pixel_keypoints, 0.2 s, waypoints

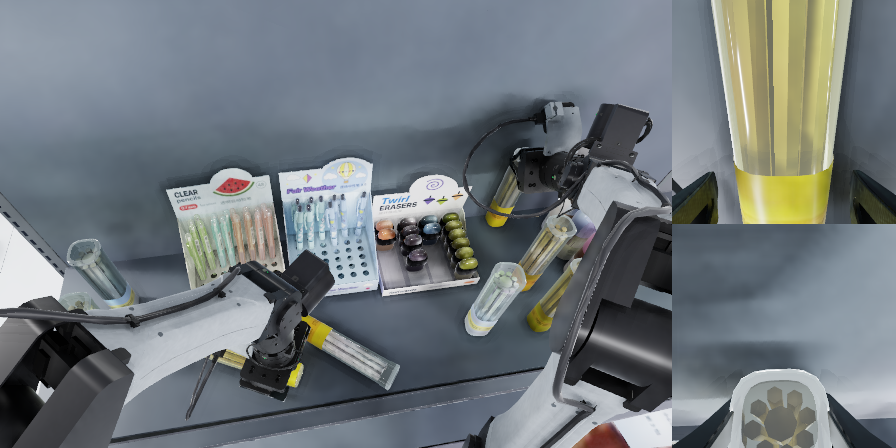R 325 -107 758, -13 -30 95, 99 -10 11, 38. L -88 226 690, -3 59 80, 29 -76 58, 66. Camera 708, 0 -59 -81

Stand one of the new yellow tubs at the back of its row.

R732427500682407503694406497 L438672500454680498435755502
